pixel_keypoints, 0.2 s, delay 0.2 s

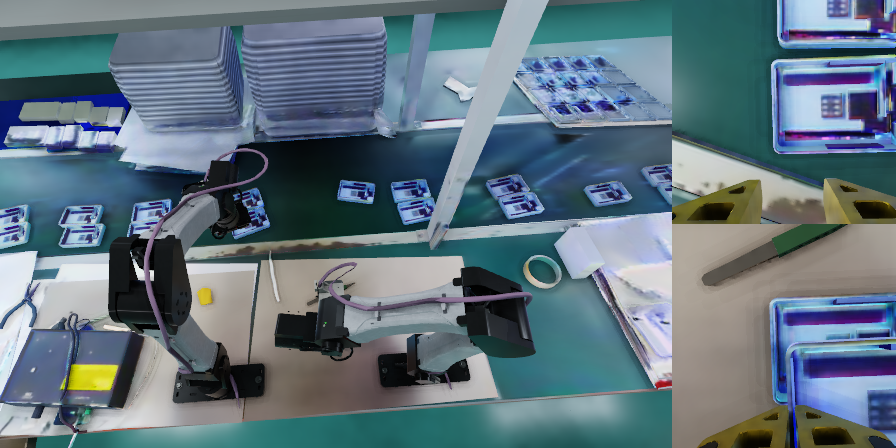R -10 227 812, -2 16 99, 100 -7 3, 2. L -275 -1 955, -15 19 97, 92 -34 20, 27. Camera 878, -3 -53 -84

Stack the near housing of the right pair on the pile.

R499661499496648500502648500 L390483501404493500390501502
